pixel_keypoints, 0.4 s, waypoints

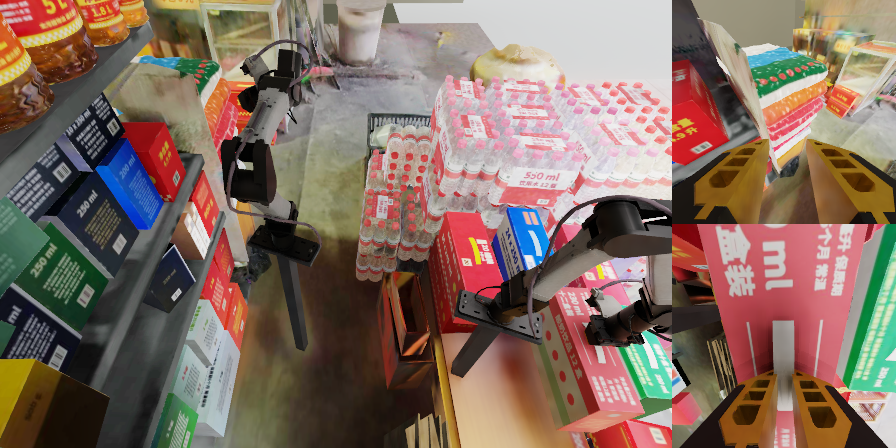R 671 299 910, 0 58 81, 100 5 -4, 10. L -246 -363 997, -75 -22 63, 62 -58 53, 35. Camera 1250, 0 -66 -75

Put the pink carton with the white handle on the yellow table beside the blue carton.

R760666580727681577734681578 L418309495391307479378323467
